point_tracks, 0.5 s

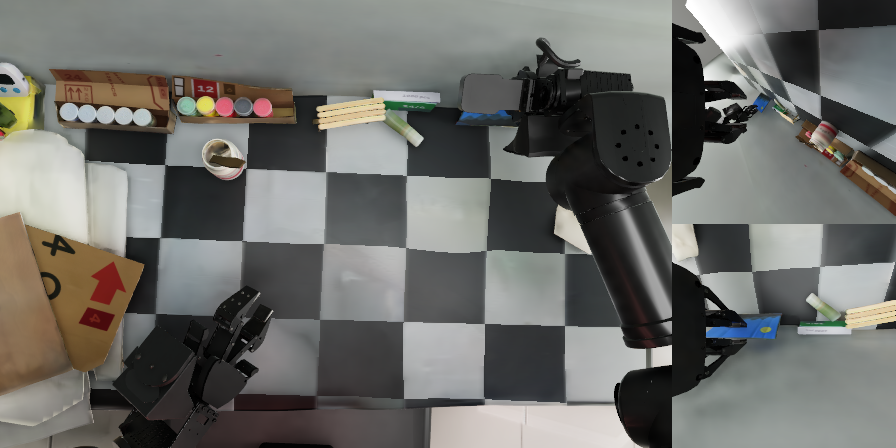R 284 -203 775, -3 -27 96, 4 -96 -27, 18. L -114 115 695, 54 -76 36, -39 -61 -69, 39. Camera 862, 4 -7 -100
0: (548.3, 97.8, 0.660)
1: (512.9, 108.5, 0.781)
2: (516.2, 83.5, 0.770)
10: (201.9, 378.6, 0.652)
11: (245.1, 294.4, 0.674)
12: (266.1, 314.9, 0.715)

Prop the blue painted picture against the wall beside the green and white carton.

0: (567.1, 114.1, 0.613)
1: (526.4, 122.8, 0.733)
2: (530.4, 95.4, 0.722)
10: (201.9, 378.3, 0.652)
11: (245.0, 294.1, 0.674)
12: (266.2, 314.7, 0.716)
